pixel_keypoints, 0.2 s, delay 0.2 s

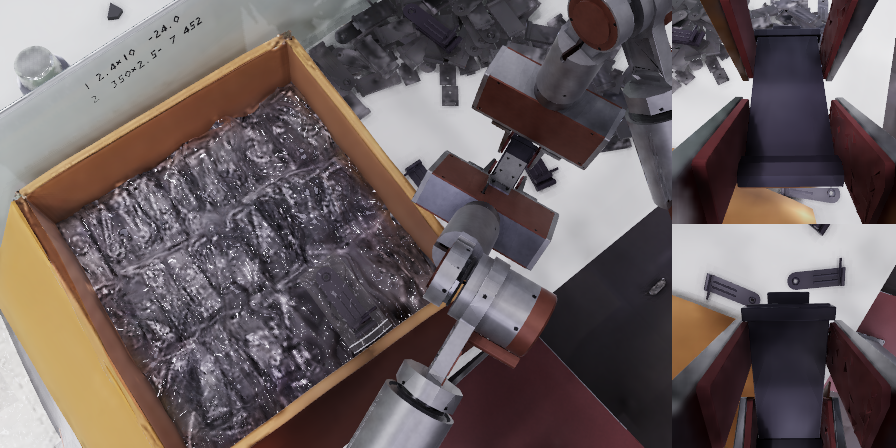R 238 -95 933, 0 31 95, 84 51 -17, 35. L 215 -59 924, 38 -35 86, 85 51 -16, 36. Base. Camera 1102, 0 -30 -95

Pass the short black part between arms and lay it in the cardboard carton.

R708327500656368502709414498 L648478500674437503660425497 B500500500
